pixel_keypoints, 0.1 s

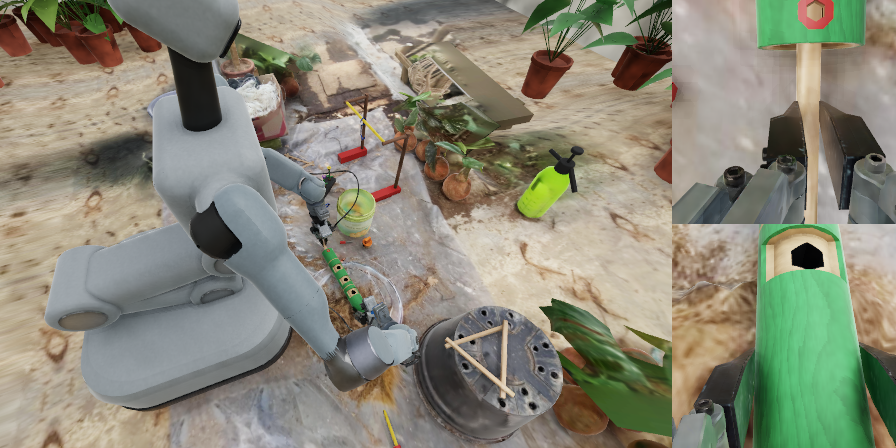R 91 318 1160, -34 -11 93, 88 -38 28, 52. L -53 92 1319, 12 76 64, -89 37 -27, 10. Camera 1149, 0 -60 -80

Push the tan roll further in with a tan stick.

R537639500519623505527617495 L484500500486532501490530499
